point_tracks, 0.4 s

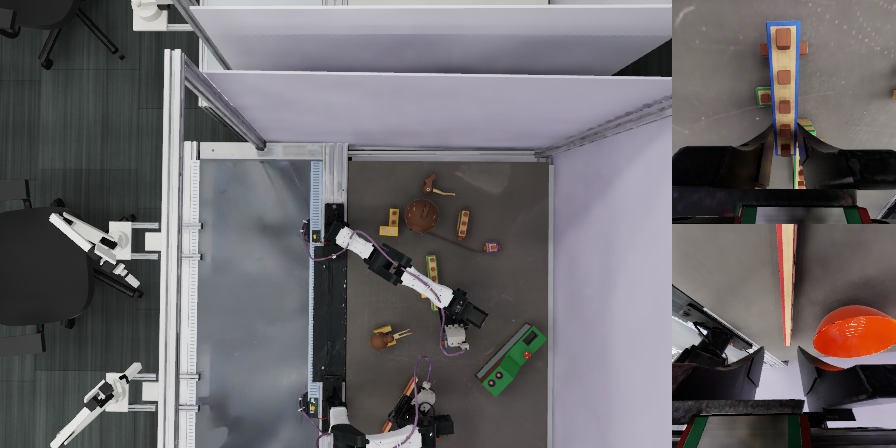R 210 653 1897, -16 0 99, 83 54 14, 52. L 386 309 1937, 5 50 86, -100 9 0, 31. Camera 2009, -3 -2 -100
0: (408.7, 430.4, 1.779)
1: (389.6, 412.4, 1.893)
2: (407.1, 422.9, 1.902)
10: (452.6, 300.2, 1.833)
11: (440.7, 314.5, 1.937)
12: (455.5, 313.1, 1.936)

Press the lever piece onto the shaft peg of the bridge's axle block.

0: (399.4, 440.9, 1.798)
1: (382.4, 411.6, 1.898)
2: (400.2, 418.3, 1.918)
10: (452.2, 300.1, 1.834)
11: (444.7, 313.7, 1.937)
12: (450.4, 313.1, 1.938)
